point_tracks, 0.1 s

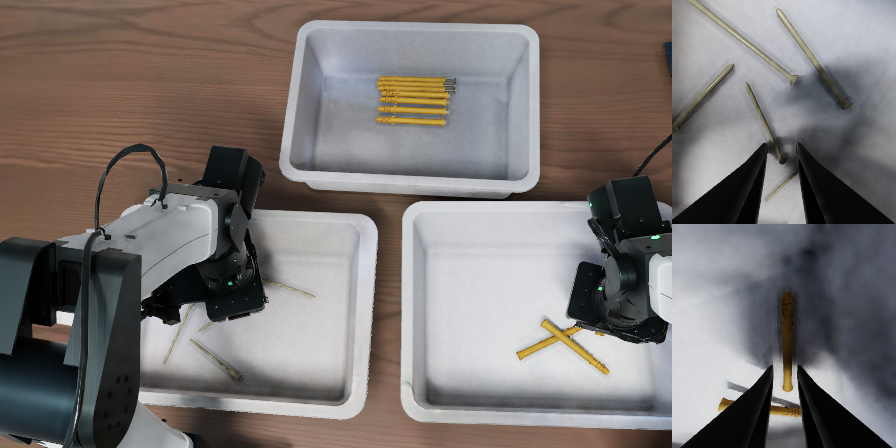R 318 109 851, 13 29 95, 94 26 -22, 24. L -121 90 904, 3 40 92, -24 -89 40, 30. Camera 873, -10 -38 -92
0: (628.6, 295.3, 0.737)
1: (584.3, 310.2, 0.855)
2: (622.2, 320.9, 0.846)
10: (223.9, 261.9, 0.794)
11: (236.6, 277.3, 0.914)
12: (243.8, 313.9, 0.894)

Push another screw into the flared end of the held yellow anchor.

0: (627.0, 295.9, 0.739)
1: (583.4, 312.1, 0.857)
2: (620.7, 322.4, 0.847)
10: (223.6, 268.0, 0.795)
11: (236.0, 284.2, 0.914)
12: (243.1, 320.8, 0.893)
